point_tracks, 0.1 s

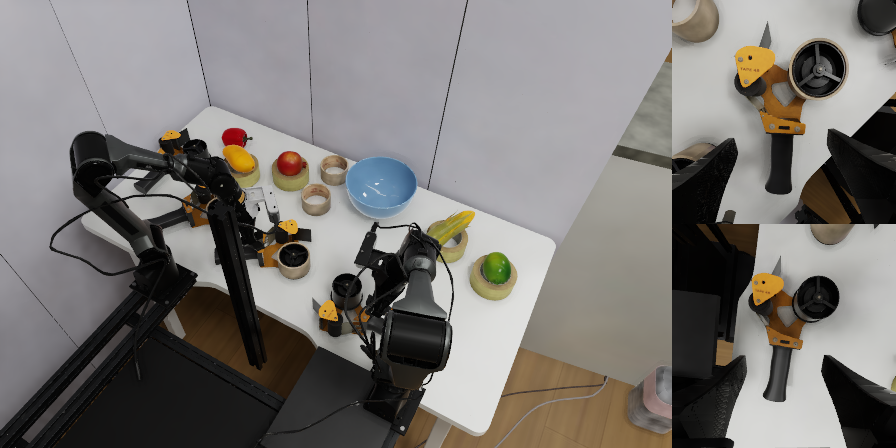R 90 158 1154, -30 51 81, 38 -71 59, 80. L -202 16 1309, 24 54 80, 31 74 -60, 96. Camera 1144, 1 -63 -77
0: (398.3, 272.1, 1.057)
1: (369.0, 314.4, 1.124)
2: (384.3, 278.1, 1.183)
10: (236.2, 202.6, 1.213)
11: (260.2, 248.3, 1.275)
12: (250.2, 213.5, 1.344)

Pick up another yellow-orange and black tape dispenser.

0: (398.3, 272.0, 1.057)
1: (369.1, 314.4, 1.124)
2: (384.4, 278.0, 1.183)
10: (233.6, 203.5, 1.208)
11: (256.4, 250.4, 1.269)
12: (246.9, 215.1, 1.339)
